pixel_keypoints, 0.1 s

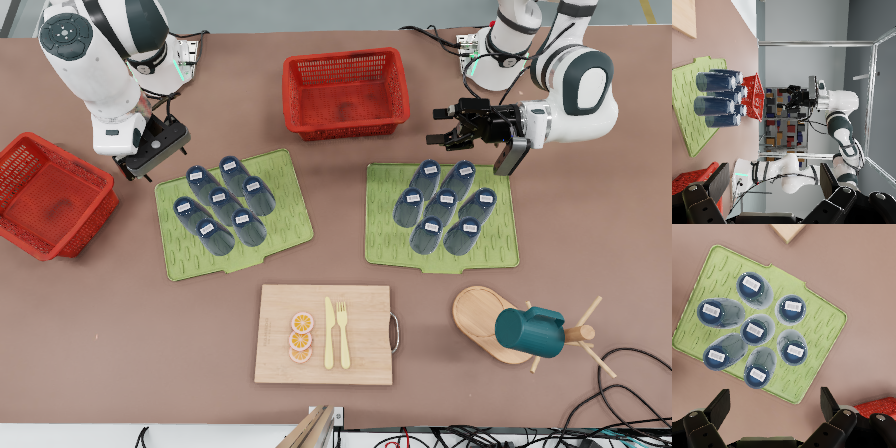R -366 -126 870, 0 37 93, -70 66 -26, 90. L 190 -198 826, -100 4 6, -7 -35 -94, 90. Camera 1040, -3 -35 -93

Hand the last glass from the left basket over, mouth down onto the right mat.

R295352492342375493303425496
